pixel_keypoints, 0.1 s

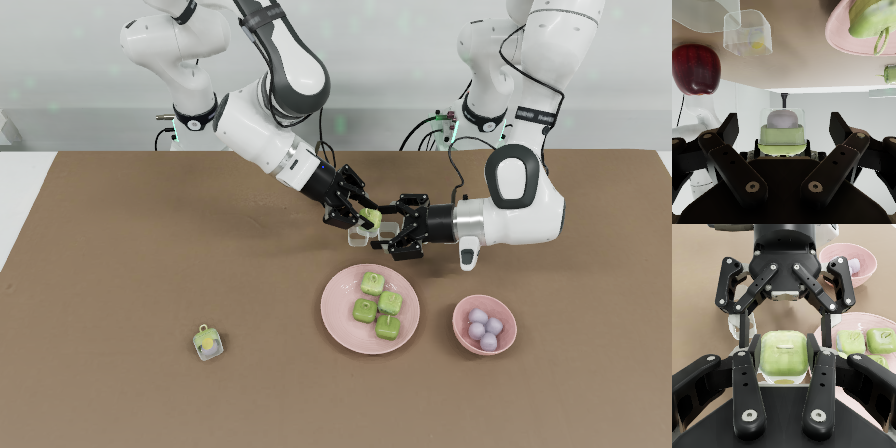R 66 -17 926, 77 50 38, -22 78 -58, 45. L 79 7 949, -91 5 40, -22 78 -59, 88. Camera 880, 2 -59 -81

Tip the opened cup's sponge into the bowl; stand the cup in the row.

R490441498540478488536501504 L598501499535539501544476501
